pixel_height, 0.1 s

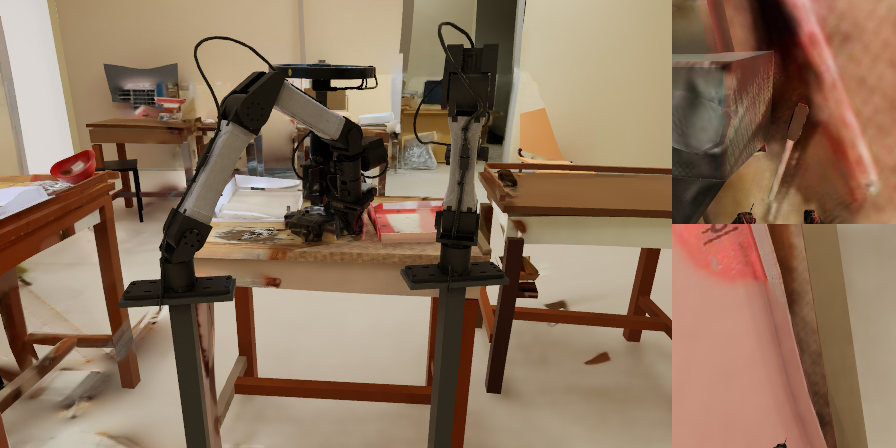R 331 279 1183, 8 96 26, 96 0 -29, 0. L 38 380 1135, 5 96 26, 87 9 -48, 17. Camera 413, 0 31 95, 100 0 0

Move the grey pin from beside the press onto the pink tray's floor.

R465183134500500500500 L352229023501500499501
